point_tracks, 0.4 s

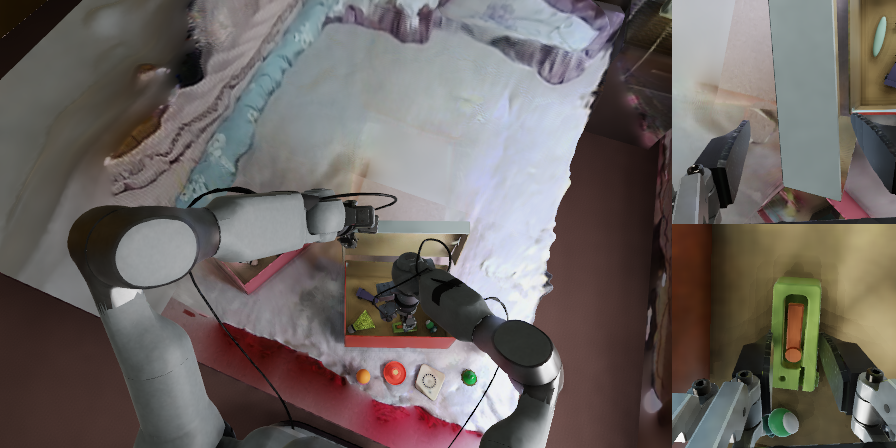R 209 307 1253, 11 60 79, -17 -77 61, 31. L 50 4 1051, 25 6 97, -2 100 -6, 65. Camera 1289, 0 -44 -90
0: (406.0, 307.9, 1.158)
1: (407.3, 333.3, 1.237)
2: (402.6, 317.7, 1.268)
10: (345.1, 222.5, 0.935)
11: (355.5, 242.3, 1.049)
12: (356.0, 209.0, 1.054)

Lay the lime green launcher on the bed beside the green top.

0: (407.5, 302.4, 1.119)
1: (407.8, 326.6, 1.203)
2: (404.7, 315.8, 1.224)
10: (345.1, 222.6, 0.935)
11: (355.5, 242.3, 1.049)
12: (356.0, 209.3, 1.054)
